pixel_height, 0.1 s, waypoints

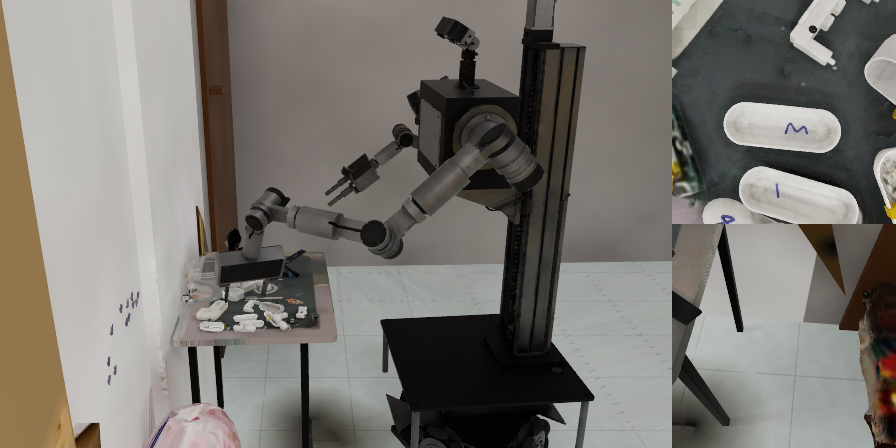R -18 708 2193, -79 62 -5, -10 -4 99, 92. L -232 790 1635, -18 84 51, 95 1 32, 90. Camera 860, 0 34 94, 100 0 0

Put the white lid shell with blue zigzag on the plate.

R330198151500500500500 L244302056500500499501
